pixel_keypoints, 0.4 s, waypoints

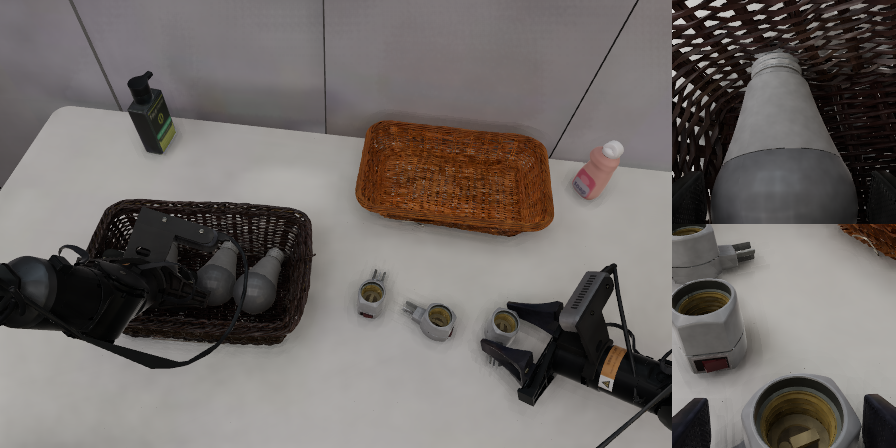R 229 142 685, -71 -23 66, 63 -63 46, 64. L -250 71 701, -13 -1 99, 95 29 13, 68. Camera 675, 0 -56 -83

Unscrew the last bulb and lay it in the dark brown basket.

R783696424666672436702601439 L280589418346567430284540434
